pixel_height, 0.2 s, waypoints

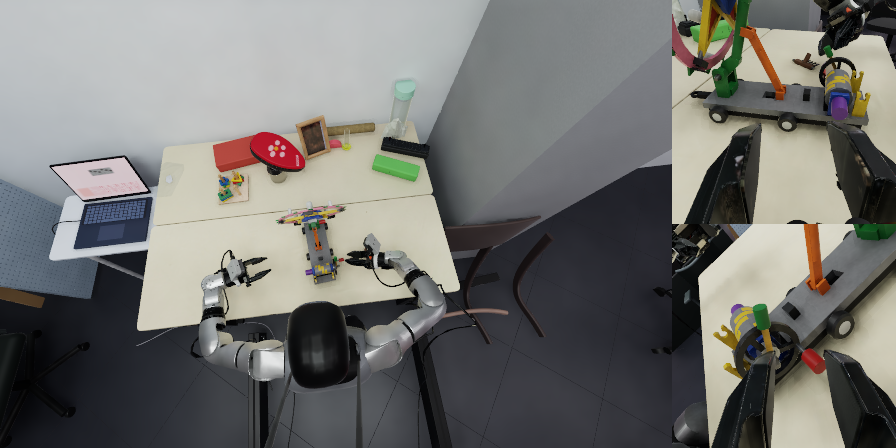R 30 918 246, -95 28 14, 28 53 80, 28. L -245 872 210, 90 15 41, 42 -1 -91, 38. Camera 994, -2 93 38, 100 2 0

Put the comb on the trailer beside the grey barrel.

R350256069498521502499 L266265121500500500501
